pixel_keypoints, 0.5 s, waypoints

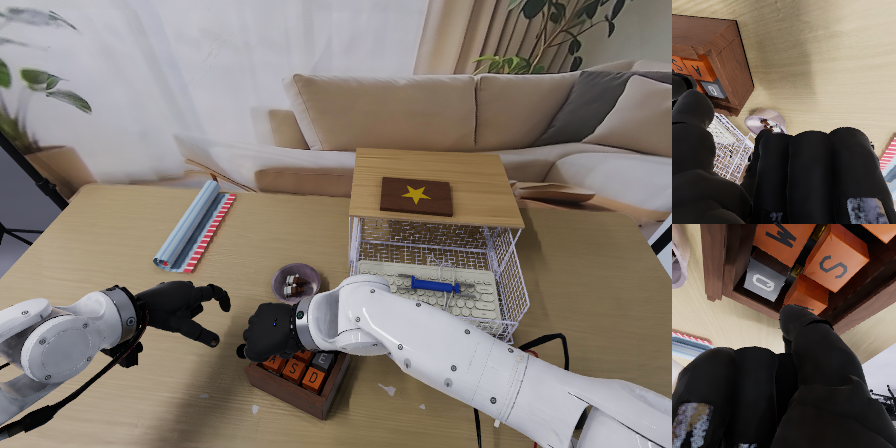R -118 235 651, -17 84 51, 88 36 -31, 0, tips 20 -144 194, 15 -139 185, -20 -127 106, -7 -125 94, 13 -116 90. L -222 182 653, 67 64 37, 1 -51 86, 58, tips -35 118 210, -15 190 209, -19 130 106, -5 129 94, 12 123 88. Camera 719, -1 -70 -72

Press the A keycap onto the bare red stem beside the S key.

R453621529429693501437704498r500500500 L320595500383626503369680496t500500500i500500500
